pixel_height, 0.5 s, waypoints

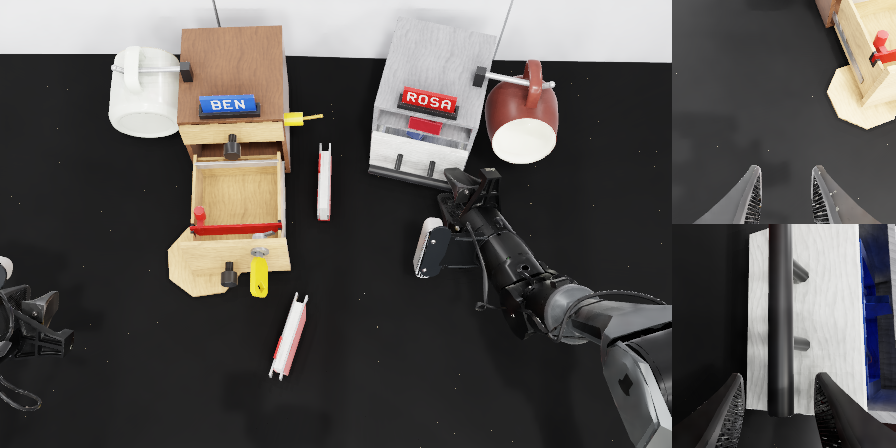R 150 832 415, -32 41 86, 12 -88 46, 35. L -310 701 221, 13 76 63, 98 1 -20, 26. Camera 884, 0 92 40, 100 0 0

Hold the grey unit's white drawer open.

R451187051499501501465 L035299183500500500501
